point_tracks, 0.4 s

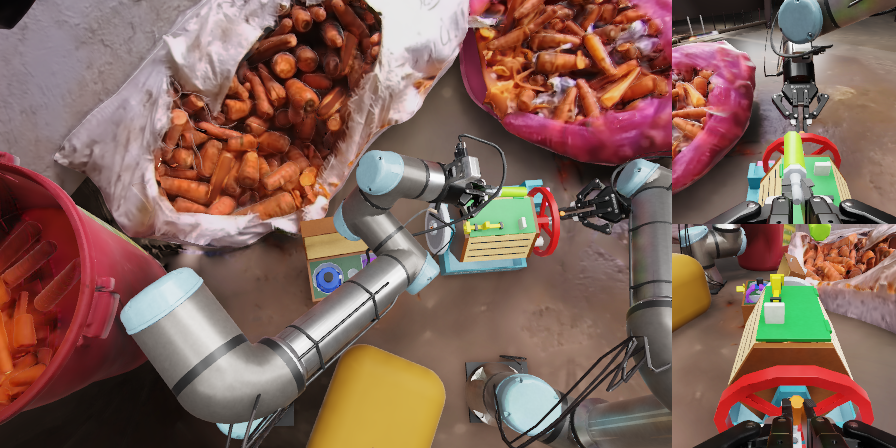R 536 -23 1105, -81 20 55, -7 -97 25, 11. L 316 -66 984, 81 8 58, 8 97 -24, 10. Camera 1256, 1 -24 -97
0: (624.3, 202.2, 1.039)
1: (566.8, 220.4, 1.101)
2: (564.2, 207.5, 1.109)
10: (449.2, 184.9, 0.914)
11: (489.1, 199.3, 0.980)
12: (486.8, 185.3, 0.988)

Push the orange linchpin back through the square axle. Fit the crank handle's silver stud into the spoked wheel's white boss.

0: (622.3, 202.9, 1.048)
1: (565.0, 218.7, 1.112)
2: (563.3, 210.6, 1.117)
10: (449.3, 184.6, 0.913)
11: (488.9, 196.5, 0.980)
12: (487.4, 187.3, 0.985)
